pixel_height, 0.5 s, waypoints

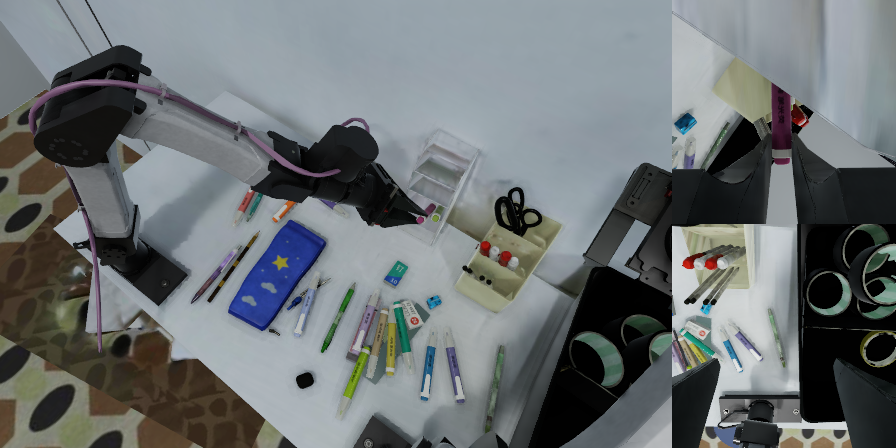R 319 399 161, 29 87 40, 82 -1 -57, 87. L 136 590 351, 83 54 13, 45 -79 41, 14. Camera 717, 0 87 49, 100 0 0

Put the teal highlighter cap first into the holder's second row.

R637276318 L416214130500500500508
